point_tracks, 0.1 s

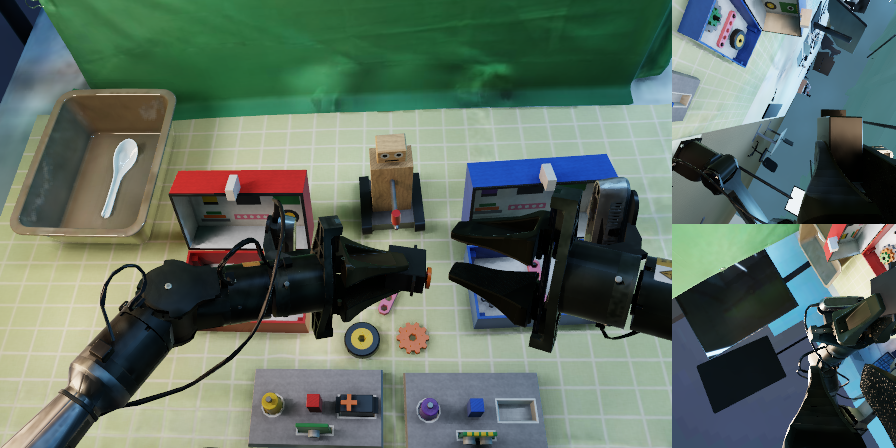R 113 24 486, -87 -21 45, 5 86 50, 37. L 56 49 595, 96 -11 27, 7 -81 -58, 24. Camera 851, -8 -49 -87
0: (623.5, 288.5, 0.432)
1: (471.4, 222.7, 0.472)
2: (466.8, 279.4, 0.500)
10: (276.3, 287.4, 0.562)
11: (392.5, 254.8, 0.582)
12: (387.3, 287.0, 0.607)

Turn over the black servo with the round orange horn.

0: (599.9, 282.8, 0.469)
1: (460.7, 222.9, 0.511)
2: (457.3, 276.6, 0.538)
10: (264.2, 276.1, 0.553)
11: (379.2, 244.5, 0.581)
12: (378.7, 260.9, 0.591)
